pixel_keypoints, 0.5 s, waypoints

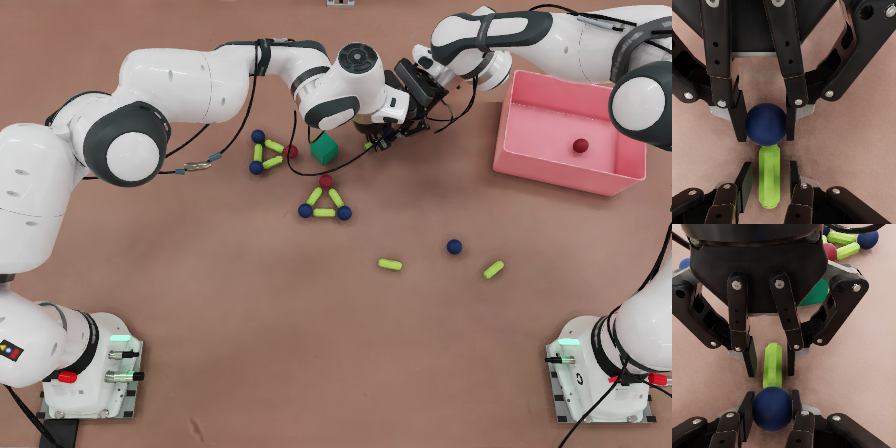R 134 -232 1171, -60 59 55, -51 -80 31, 35. L 96 -207 1166, 17 26 95, 50 81 -31, 35. Camera 1032, 0 -36 -93

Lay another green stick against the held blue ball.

R585311500555370504550358496 L525329448536377454526356453
